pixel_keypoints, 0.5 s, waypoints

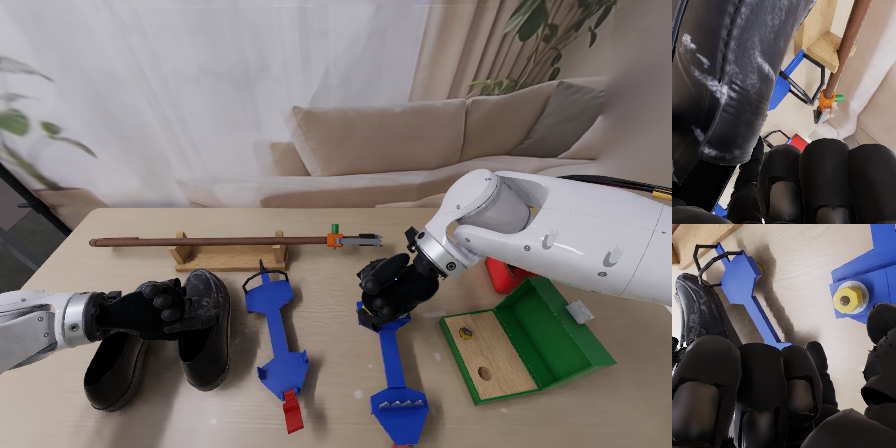R 72 140 519, 1 46 89, 88 -42 21, 40, tips -20 -125 203, 1 -177 208, -4 -124 119, -5 -129 104, 21 -117 96. L -275 181 559, 29 51 81, 88 -48 -1, 62, tips -38 116 207, -13 191 202, -4 128 108, 4 136 94, 15 128 80. Camera 622, -1 -70 -72

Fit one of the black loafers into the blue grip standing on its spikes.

R548586500524625499553600501t501500500i500501500m500500500r500500500l500500500 L310565334379602354359619354t500500500i499501500l500500500
